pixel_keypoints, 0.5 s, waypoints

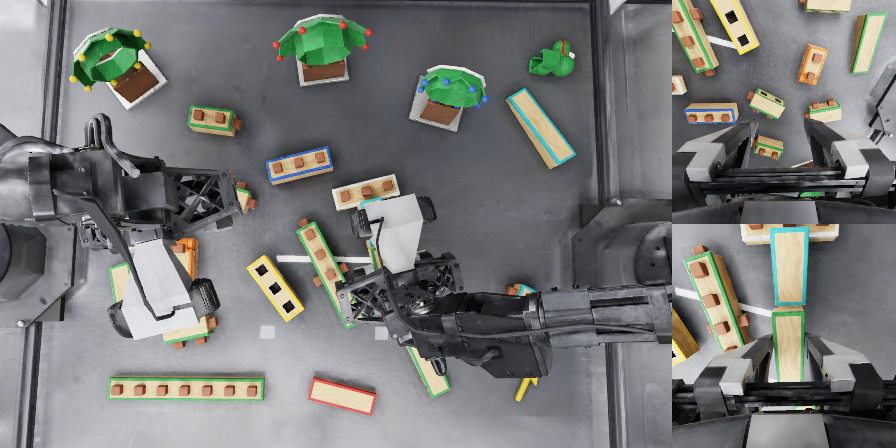R 70 62 655, -10 -16 98, 97 -25 5, 31. L -174 -3 549, -2 10 99, -97 24 -4, 51. Camera 712, 1 -9 -100

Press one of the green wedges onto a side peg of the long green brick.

R570603508543566508557560505 L314475500321508500384484500
